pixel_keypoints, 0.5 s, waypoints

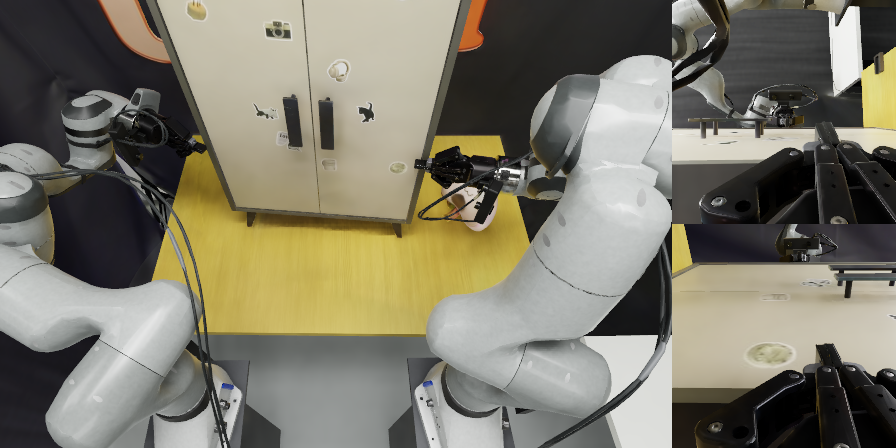R 199 -142 953, -98 -16 15, -4 -54 -84, 0. L -333 -186 986, 89 39 -23, -2 53 85, 0. Camera 1139, -1 -53 -85

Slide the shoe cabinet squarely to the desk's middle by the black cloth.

R635420500583413496584408503 L329360500370389501367381501
